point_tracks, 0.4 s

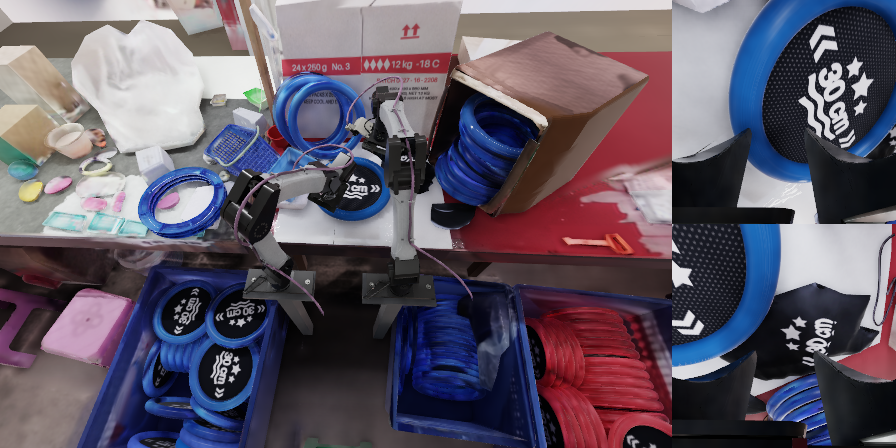R 190 -267 1050, 2 31 95, 41 -87 28, 61. L -2 -85 990, -9 4 100, 49 -87 8, 56. Camera 866, -4 -52 -85
0: (392.1, 133.3, 0.936)
1: (382.8, 161.7, 1.039)
2: (390.4, 144.5, 1.061)
10: (338.9, 195.4, 0.871)
11: (340.6, 190.9, 0.993)
12: (330.3, 209.4, 0.987)

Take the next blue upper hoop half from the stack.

0: (406.0, 128.0, 0.866)
1: (396.3, 157.9, 0.975)
2: (404.9, 136.3, 0.990)
10: (338.5, 196.0, 0.853)
11: (341.4, 189.7, 0.974)
12: (331.1, 209.0, 0.972)
